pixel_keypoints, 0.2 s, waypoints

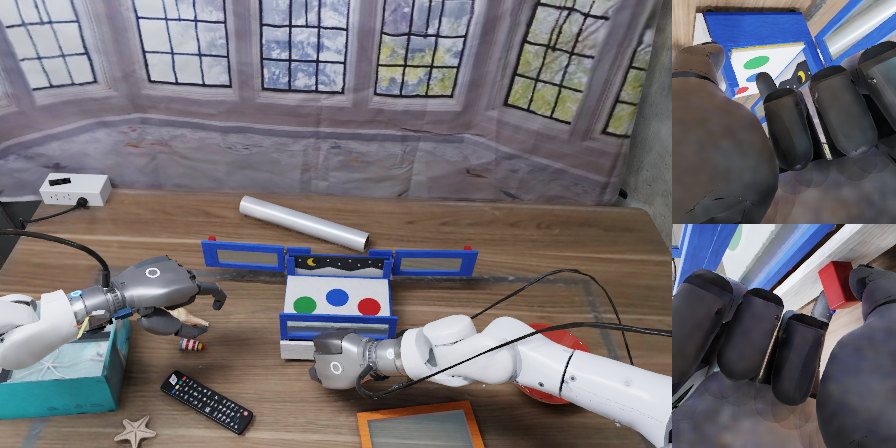R 0 244 1016, -6 0 100, 100 6 6, 13, tips -44 -149 233, -41 -171 232, -17 -140 136, 2 -141 135, 18 -144 125. L -212 154 943, 32 50 81, 46 -82 34, 31, tips -61 144 228, -59 184 227, -28 144 137, -6 148 132, 11 151 128. Camera 918, 3 -72 -69

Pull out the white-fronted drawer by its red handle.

R506763467495732471505733471t500500500i500500500 L335594500382617500364661499t500500500i501499500m500500500l500500500
